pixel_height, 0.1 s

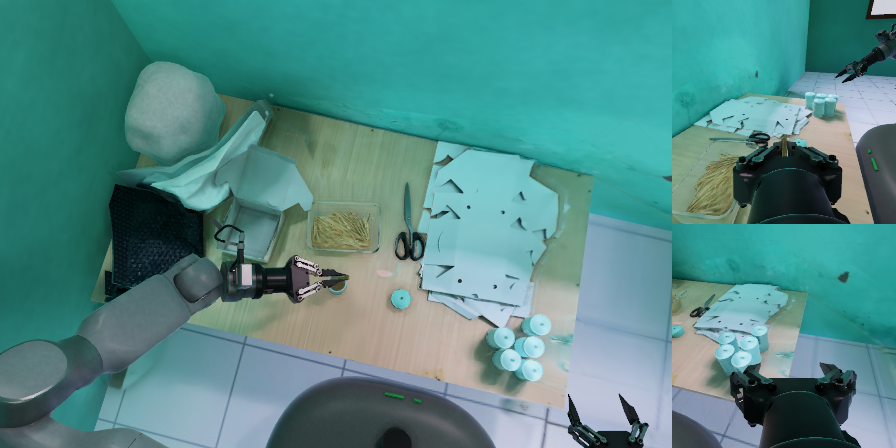R 495 1125 -93, -2 60 80, 100 1 2, 97. L 8 1116 138, 92 38 8, 9 0 -100, 8. Camera 1236, -1 98 22, 100 1 0

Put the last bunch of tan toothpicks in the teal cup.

L342279103500500500497
